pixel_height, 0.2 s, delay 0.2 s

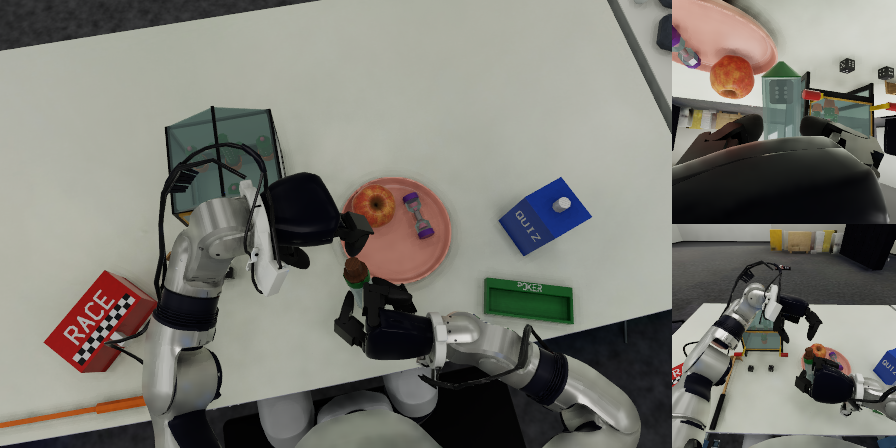R 35 623 95, -34 53 78, -89 7 -44, 33, tips -20 63 131, -21 101 125, -47 35 52. L -14 529 126, 24 92 -31, 96 -18 22, 47, tips 21 56 133, 20 108 132, 49 36 55. Camera 755, 0 95 30, 100 0 0

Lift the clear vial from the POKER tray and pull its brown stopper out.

R362291132500500500467t500500500i500500500 L349257210499499501497t500500500i500500500m500500500
